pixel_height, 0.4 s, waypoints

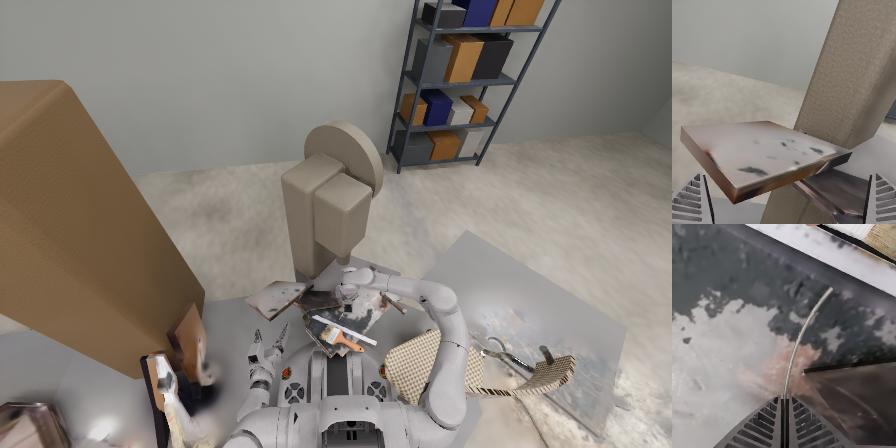R 83 1228 622, 0 97 25, -100 0 0, 2. L -219 1096 429, -2 37 93, 95 -28 13, 119. Camera 1273, 2 74 68, 100 -3 0

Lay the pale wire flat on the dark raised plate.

R345298061501500500498
